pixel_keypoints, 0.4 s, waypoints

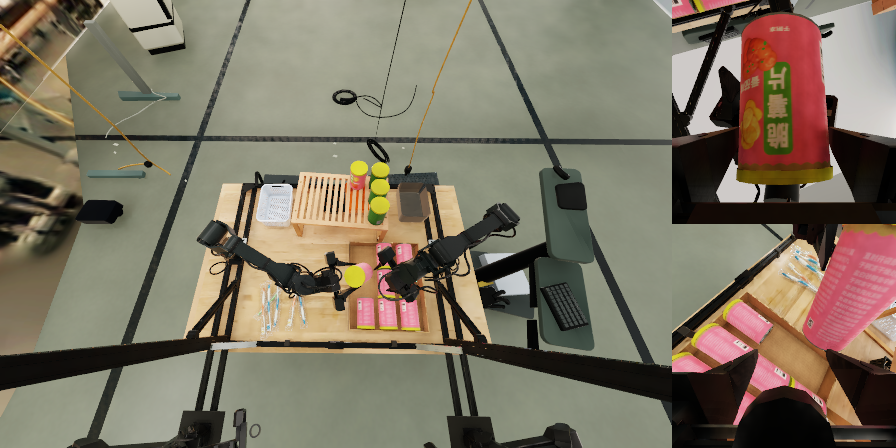R 166 194 802, -58 43 69, -52 -85 9, 80. L 65 172 758, 96 -16 22, -19 -98 12, 69. Camera 1014, -1 -41 -91

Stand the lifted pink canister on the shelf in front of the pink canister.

R575566496555600496540562496 L483588485515557497521592491
